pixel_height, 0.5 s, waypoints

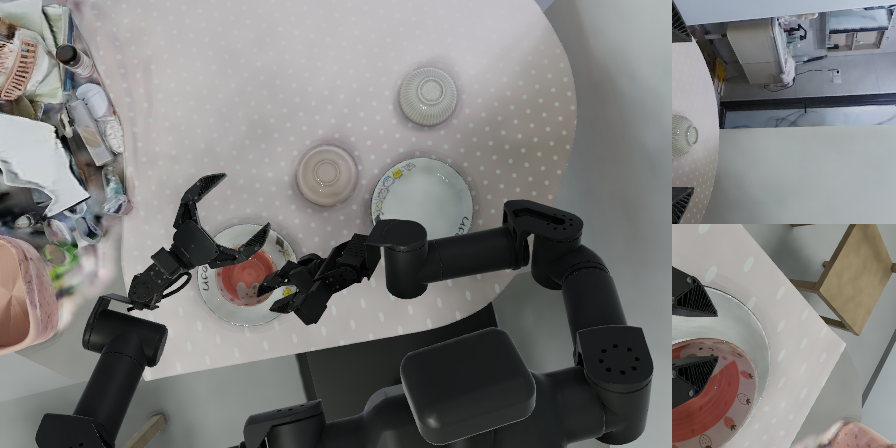R -136 1470 -90, -68 65 -33, -63 -29 72, 34. L -137 1253 99, 75 2 67, 67 4 -75, 108. Camera 1540, 0 100 4, 100 0 0

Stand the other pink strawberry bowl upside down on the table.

R263298060500500500495 L256192288
